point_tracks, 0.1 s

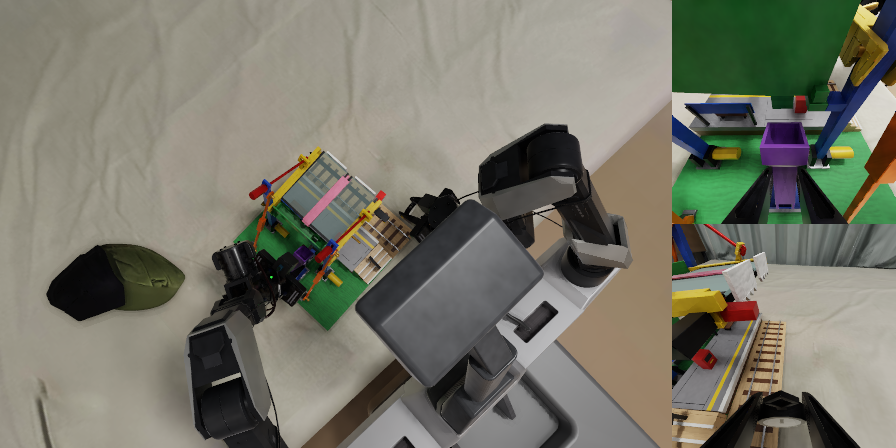R 152 -33 975, -54 -30 78, 63 -77 14, 33. L -83 85 986, 41 -27 87, 73 66 -14, 19. Camera 1060, 0 -21 -98
0: (452.5, 225.4, 0.880)
1: (401.7, 217.8, 0.971)
2: (417.4, 198.1, 0.978)
10: (264.9, 286.7, 0.882)
11: (302.8, 270.9, 0.983)
12: (289.4, 258.4, 0.989)

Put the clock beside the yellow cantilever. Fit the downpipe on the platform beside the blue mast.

0: (448.2, 233.1, 0.867)
1: (399.7, 218.9, 0.955)
2: (405.4, 211.3, 0.959)
10: (264.7, 286.3, 0.881)
11: (299.0, 267.1, 0.984)
12: (292.0, 260.7, 0.987)
